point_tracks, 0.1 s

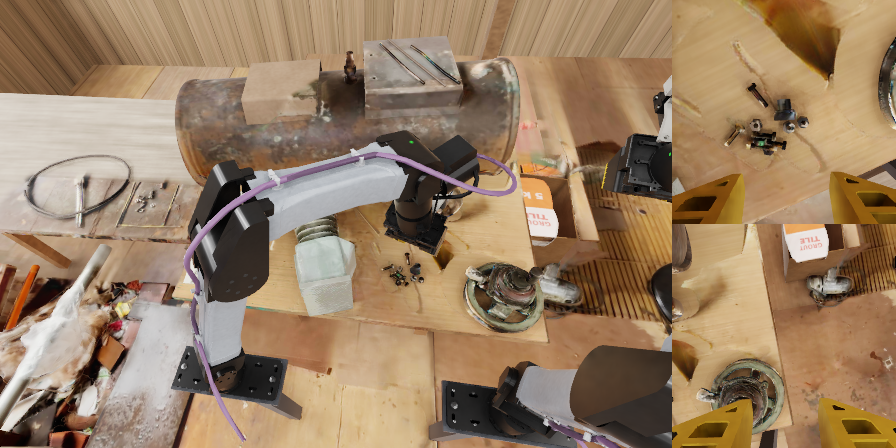R 406 -55 472, 23 11 97, 94 22 -24, 29. L 152 34 653, 24 47 85, 83 36 -43, 39. Camera 694, -7 -55 -83
0: (703.8, 158.0, 0.356)
1: (612.7, 180.3, 0.478)
2: (654.0, 187.3, 0.466)
10: (413.7, 210.0, 0.551)
11: (431.4, 248.1, 0.640)
12: (402.5, 236.3, 0.665)

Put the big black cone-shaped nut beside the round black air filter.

0: (704.6, 166.7, 0.354)
1: (612.5, 190.1, 0.475)
2: (654.0, 197.9, 0.463)
10: (423.4, 214.1, 0.565)
11: (437.9, 249.3, 0.657)
12: (409.6, 238.2, 0.680)
